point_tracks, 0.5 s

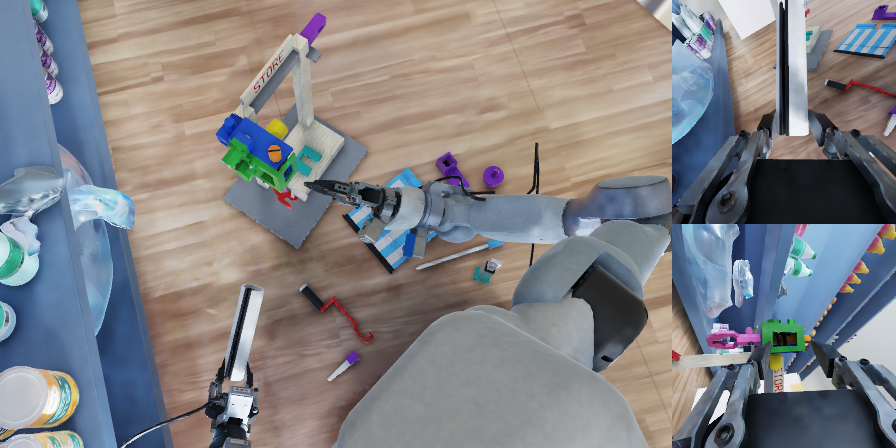R -38 -70 1151, -91 -21 -35, 35 1 -94, 57. L -192 268 1242, -6 -65 76, 95 20 24, 42. Camera 1433, 0 -27 -96
0: (375.1, 199.2, 1.192)
1: (307.5, 185.0, 1.187)
2: (321.6, 183.1, 1.115)
10: (231.4, 419.9, 1.151)
11: (251.5, 367.0, 1.250)
12: (219.4, 362.3, 1.235)

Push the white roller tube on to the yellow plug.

0: (376.7, 230.4, 1.170)
1: (306.6, 225.2, 1.166)
2: (320.3, 228.8, 1.093)
10: (218.0, 415.9, 1.100)
11: (226.5, 353.8, 1.182)
12: (215.3, 353.9, 1.179)
